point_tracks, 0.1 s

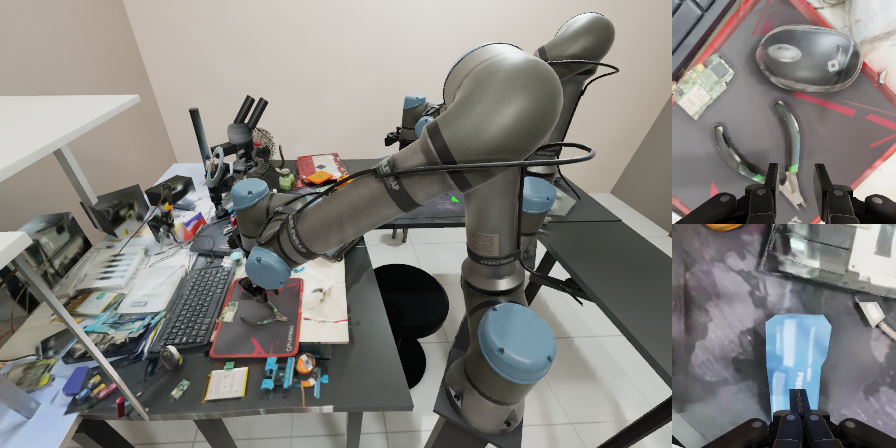R 283 -188 1251, 1 80 60, 62 -47 63, 1. L -175 183 800, 0 80 60, 73 -41 55, 30. Camera 695, 0 -80 -60
0: (408.4, 151.0, 1.180)
1: (403.3, 179.4, 1.245)
2: (405.6, 177.5, 1.258)
10: (263.0, 260.3, 0.728)
11: (277.7, 288.3, 0.814)
12: (261.6, 298.5, 0.786)

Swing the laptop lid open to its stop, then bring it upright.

0: (408.4, 150.9, 1.180)
1: (403.3, 179.4, 1.245)
2: (405.6, 177.5, 1.258)
10: (262.4, 258.2, 0.724)
11: (277.0, 286.6, 0.810)
12: (260.9, 296.8, 0.782)
